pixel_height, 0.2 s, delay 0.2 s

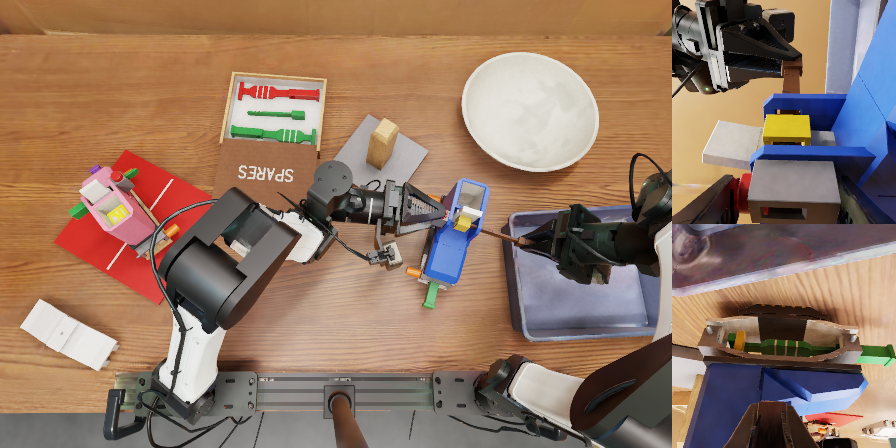R 316 663 176, -50 84 21, -33 4 -94, 12. L 170 664 223, 99 0 -13, 0 100 0, 41. Camera 816, 1 95 30, 100 -1 0

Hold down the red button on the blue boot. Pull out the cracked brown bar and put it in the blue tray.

R550246156503497497497 L436216152500500500499
